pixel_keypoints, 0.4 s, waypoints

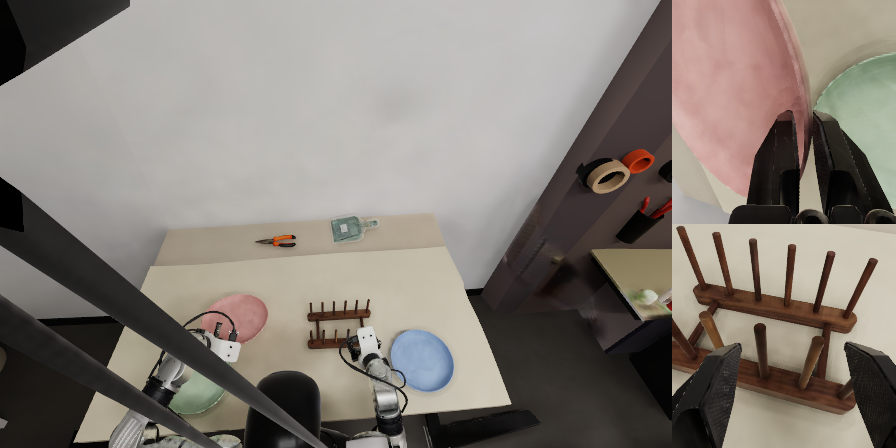R 66 331 963, -25 -31 92, 96 -21 19, 57. L -314 332 891, 9 32 94, -18 94 -30, 6. Camera 1020, 2 -70 -71

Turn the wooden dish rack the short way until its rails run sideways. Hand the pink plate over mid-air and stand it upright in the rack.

R543716465516682469532663461 L391680509412682509414672504
